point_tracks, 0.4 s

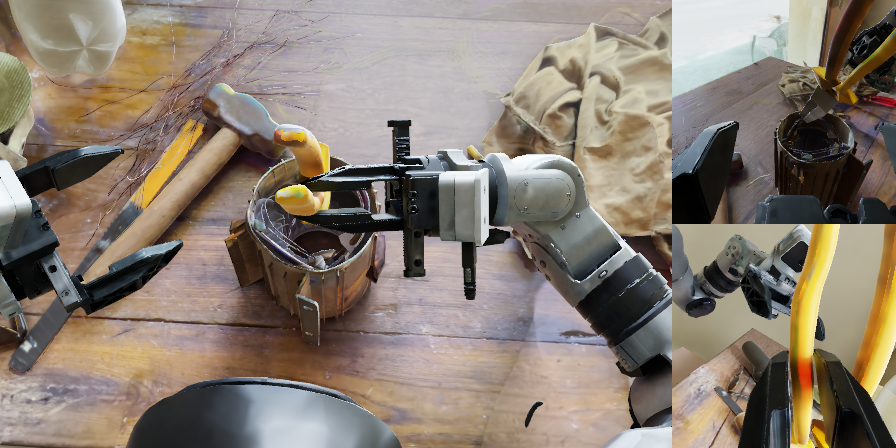R -19 -16 544, -98 5 -21, -2 -99 -13, 14. L -139 -16 547, 83 -43 36, 55 77 -34, 81. Camera 754, 0 -39 -92
0: (471.4, 194.1, 0.569)
1: (310.1, 225.8, 0.546)
2: (308.7, 177.1, 0.541)
10: (-34.1, 278.4, 0.504)
11: (171.7, 257.2, 0.530)
12: (105.0, 147.5, 0.564)

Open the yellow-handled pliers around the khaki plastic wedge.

0: (473.6, 187.4, 0.561)
1: (310.4, 208.0, 0.534)
2: (310.1, 178.8, 0.530)
10: (-34.4, 278.5, 0.503)
11: (171.5, 257.5, 0.530)
12: (105.0, 147.7, 0.564)
